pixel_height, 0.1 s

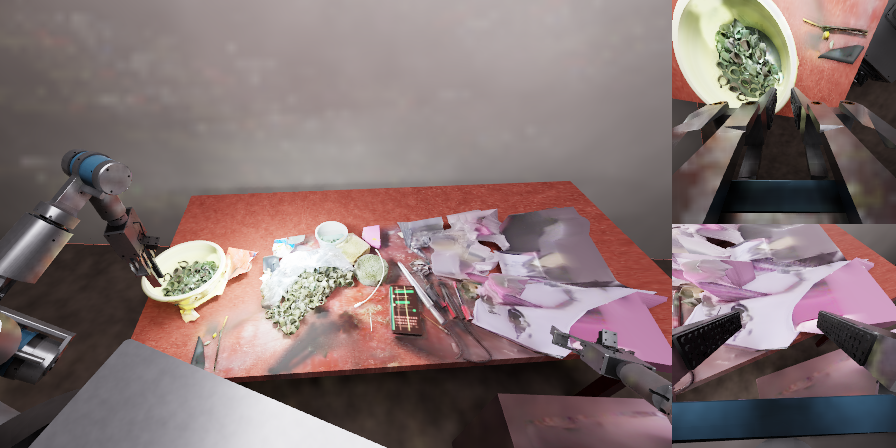R 598 751 395, 25 68 69, 94 -1 -33, 92. L -468 678 514, -1 100 3, 23 3 -97, 19. Base. Head 21 43. Camera 855, 0 68 73, 100 0 0

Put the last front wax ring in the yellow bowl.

R574335104500500500500 L149292178498500500501 B500500500
